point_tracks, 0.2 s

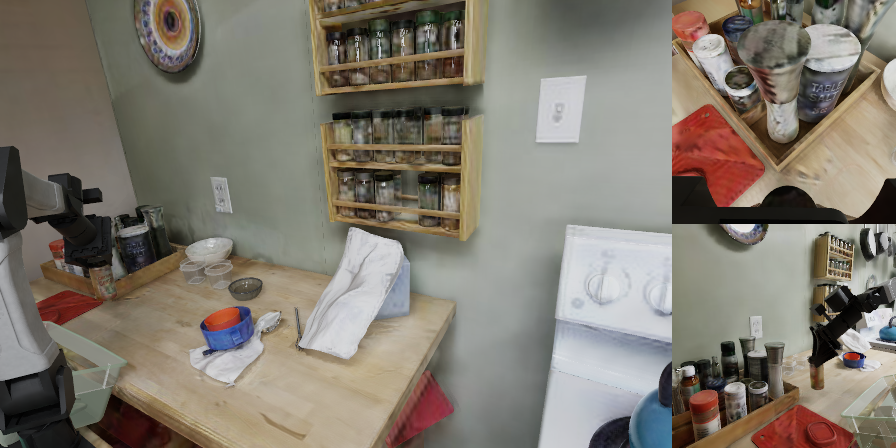R -579 99 949, -18 39 90, 95 -16 26, 44. Camera 494, -8 -94 -33
0: (78.0, 247.8, 0.841)
1: (83.6, 267.0, 0.941)
2: (112.9, 262.0, 0.958)

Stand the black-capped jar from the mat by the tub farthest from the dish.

0: (92.4, 240.9, 0.847)
1: (99.5, 256.6, 0.952)
2: (123.4, 252.6, 0.965)
